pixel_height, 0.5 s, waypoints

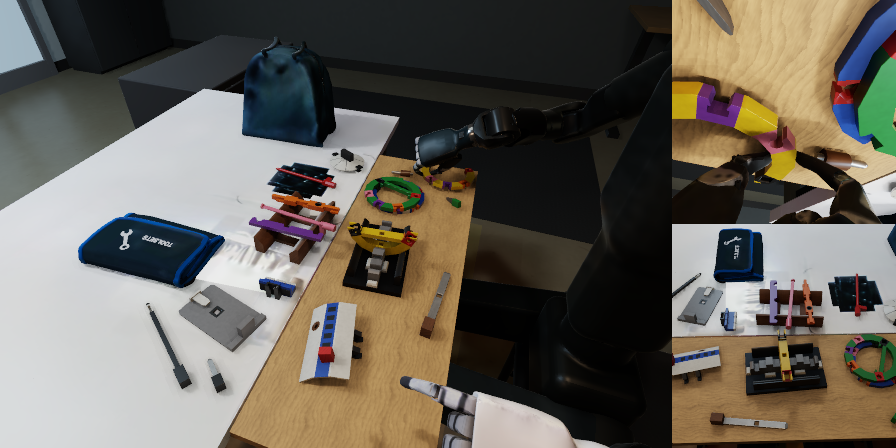R 234 551 878, -8 86 50, -99 0 -15, 18, tips 9 93 176, 9 132 187, -6 89 119, -24 94 123, -44 99 121. L 102 422 221, -61 49 62, -71 -69 -15, 63, tips -14 88 177, -13 171 180, 3 103 116, 23 104 115, 41 111 118. Camera 570, 0 63 77, 100 0 0

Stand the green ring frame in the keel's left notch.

R426178006499500500482t500500500i500500500r500500500 L429391148500500500503i500500500
